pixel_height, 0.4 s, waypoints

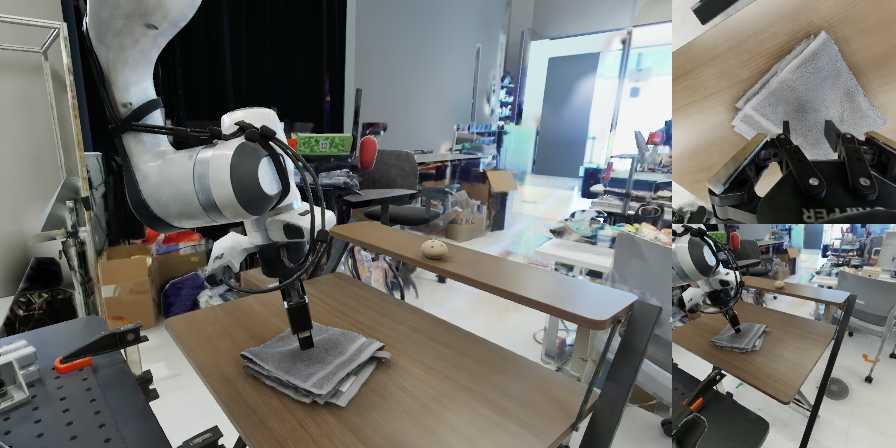R -51 322 572, 19 98 4, -22 0 98, 46. Camera 379, 0 24 97, 100 0 0

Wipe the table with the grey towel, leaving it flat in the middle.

R308344037500499499501
